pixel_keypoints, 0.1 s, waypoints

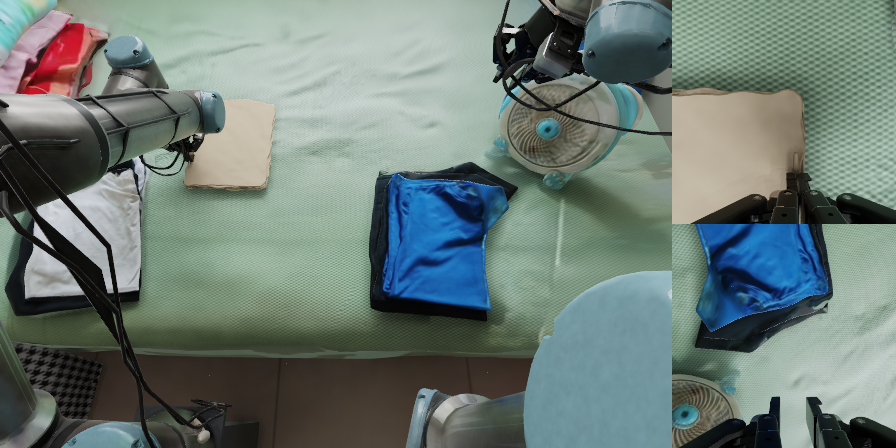R 298 -254 650, -9 16 98, -91 -42 -2, 25. L -376 -175 961, 2 45 89, -100 1 2, 4. Camera 814, -1 -45 -89

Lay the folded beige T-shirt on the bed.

R716212498683290499658272499 L336353505352401505358401505
